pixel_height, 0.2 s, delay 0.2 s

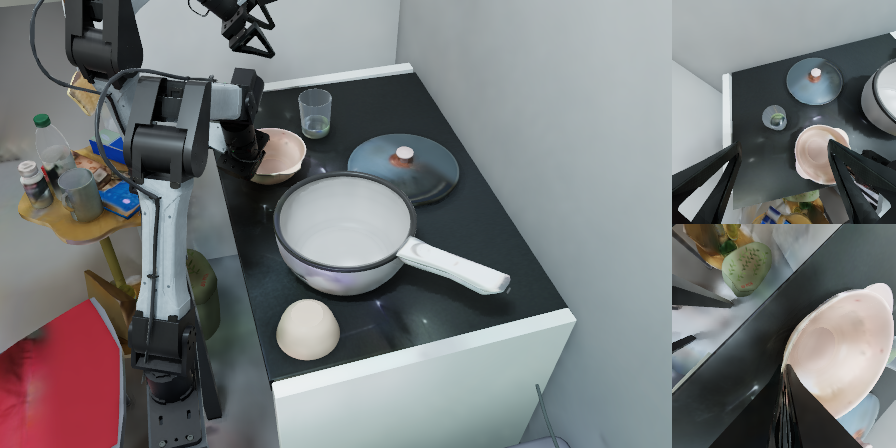R -173 800 957, -1 93 36, 41 -32 85, 5. L -130 585 1113, 70 71 12, 7 10 -99, 94. Camera 852, 0 70 71, 100 -1 0

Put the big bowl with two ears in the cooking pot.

R249161081501502500495 L268037267500500500501
